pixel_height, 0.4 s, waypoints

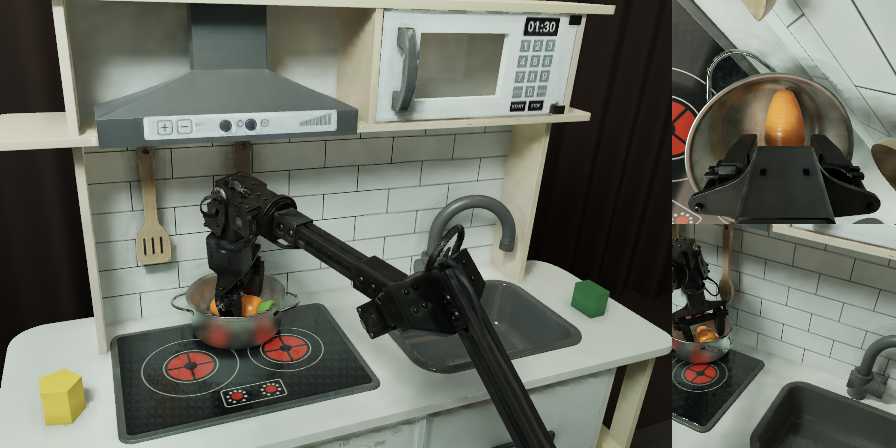R -101 375 651, 0 98 21, 33 -20 92, 44. Camera 416, 2 38 92, 100 -4 0

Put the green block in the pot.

R260271092516491513506
